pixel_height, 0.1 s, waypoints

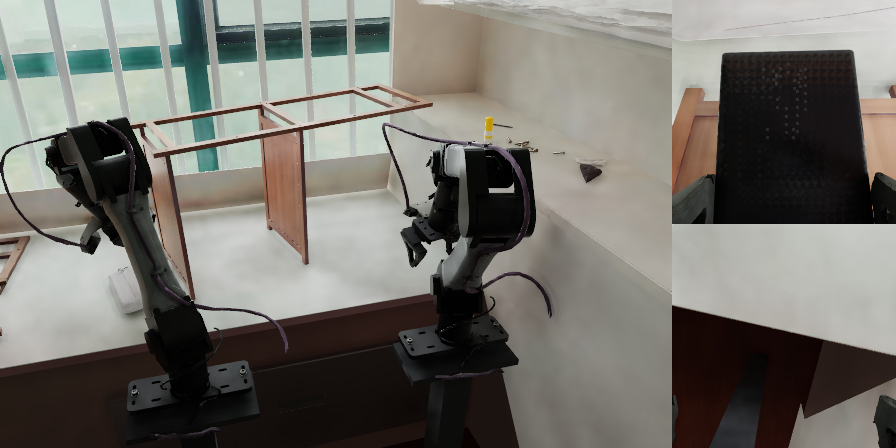R 200 615 986, -11 97 20, 89 0 46, 89. L -428 611 1047, 44 87 23, -50 3 86, 72. Camera 728, 0 48 88, 100 0 0

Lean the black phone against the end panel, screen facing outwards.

R432256114500500500501 L144234129503500499459
